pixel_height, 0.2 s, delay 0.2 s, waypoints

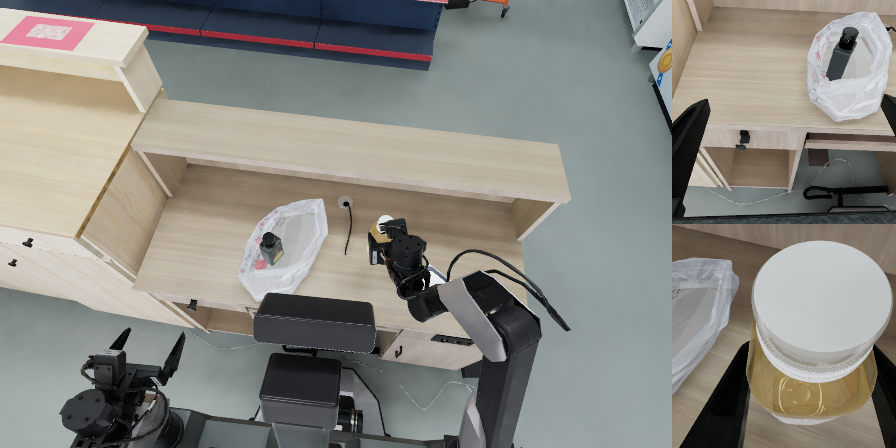R 138 787 424, -19 43 88, 98 1 20, 60. L -354 736 155, 9 26 96, 100 -5 -8, 106. Camera 1030, 2 87 50, 100 -2 0

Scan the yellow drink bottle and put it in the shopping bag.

R362227239499486500485
